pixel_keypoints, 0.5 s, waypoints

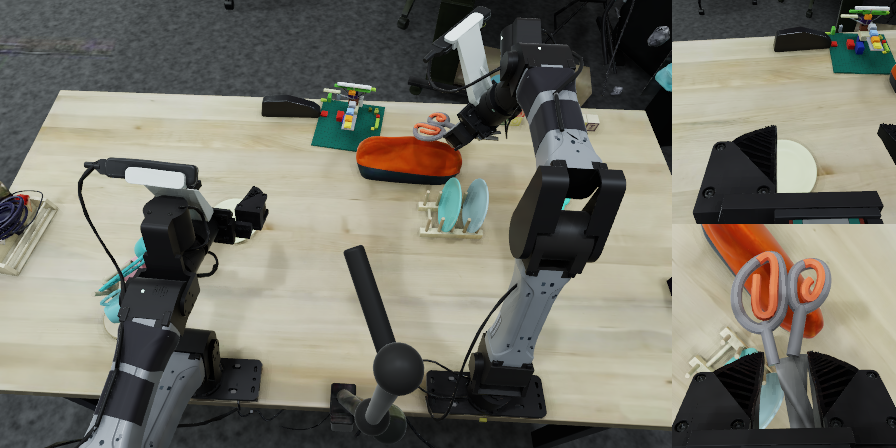R 239 -179 914, -26 16 95, 69 -66 30, 37. L -195 -65 816, 15 -63 76, 99 12 -9, 93. Camera 869, 0 -53 -85

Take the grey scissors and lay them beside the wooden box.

R624350481598388494605379480 L367465468429420476366410486
